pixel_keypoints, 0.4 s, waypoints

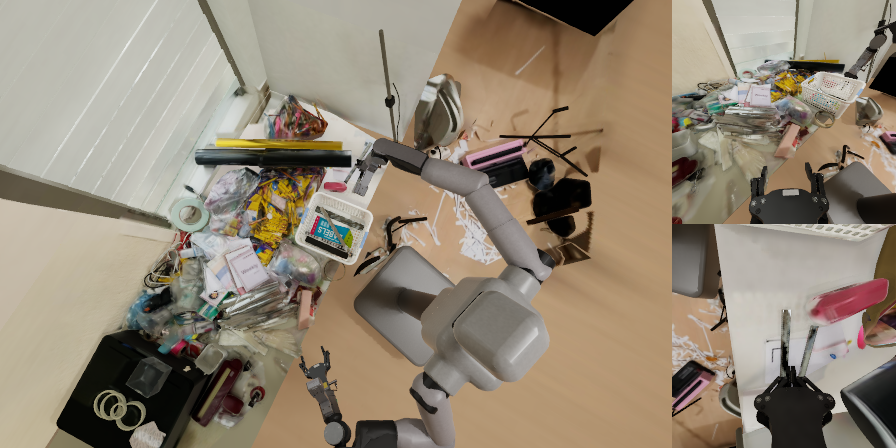R 108 -231 1440, -21 6 98, -89 -42 -16, 0. L -82 464 1199, -33 -65 69, 91 -40 6, 70. Camera 1406, 0 -14 -99

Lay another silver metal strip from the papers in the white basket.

R535408490528421491524418491
